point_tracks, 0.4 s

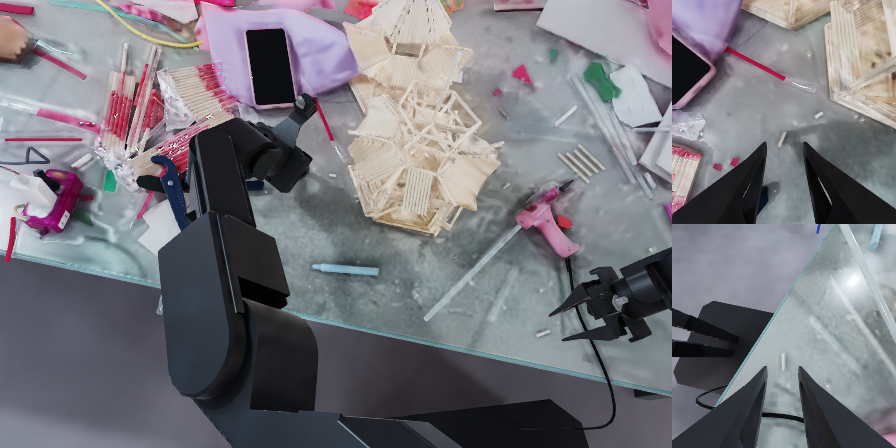R 335 148 679, -63 50 60, -32 -87 39, 34. L -70 -100 779, 31 1 95, 75 61 -25, 42. Camera 699, 5 -43 -90
0: (648.5, 291.3, 0.607)
1: (573.7, 342.7, 0.669)
2: (554.9, 307.5, 0.690)
10: (261.6, 153.6, 0.665)
11: (307.8, 175.3, 0.772)
12: (281.2, 154.1, 0.787)

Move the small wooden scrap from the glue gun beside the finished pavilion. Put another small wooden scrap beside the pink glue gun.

0: (634.0, 297.1, 0.619)
1: (562.3, 347.9, 0.680)
2: (543.4, 312.6, 0.701)
10: (264.2, 155.4, 0.683)
11: (309.1, 176.4, 0.789)
12: (282.8, 155.5, 0.804)
